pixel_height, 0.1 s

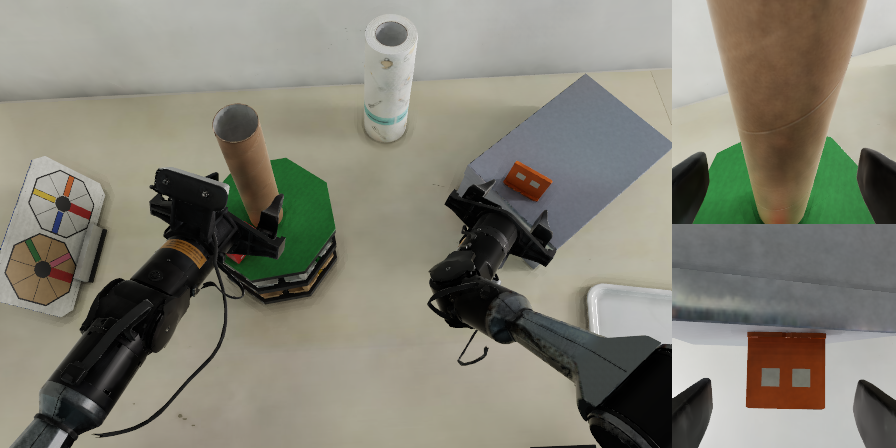R 258 711 332, 54 42 73, -81 0 59, 81. L -127 585 289, 31 49 82, 94 0 -35, 85. Camera 865, -1 92 39, 100 2 0

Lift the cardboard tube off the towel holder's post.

R513204153500500500501 L252184269501500500501
